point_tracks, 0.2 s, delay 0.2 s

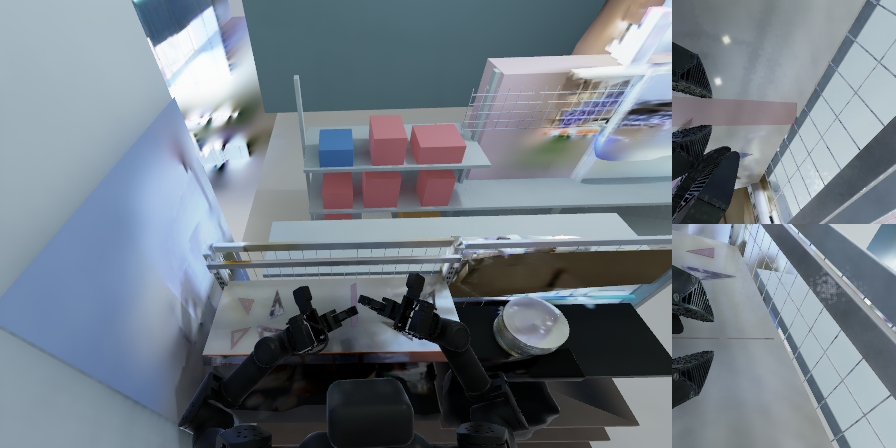R 91 263 1028, -56 0 83, 73 48 49, 29. L 55 299 1029, 60 -2 80, 68 -51 -52, 27. Camera 1037, -3 -70 -72
0: (387.8, 309.5, 0.929)
1: (358.0, 298.8, 1.016)
2: (367.7, 303.8, 1.040)
10: (330.5, 321.6, 0.933)
11: (357.0, 309.3, 1.017)
12: (347.2, 314.3, 1.041)

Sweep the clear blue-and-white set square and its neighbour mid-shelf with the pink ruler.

0: (387.8, 309.4, 0.929)
1: (358.1, 298.9, 1.016)
2: (367.6, 303.8, 1.039)
10: (330.1, 321.1, 0.932)
11: (353.8, 310.1, 1.023)
12: (349.6, 312.2, 1.033)
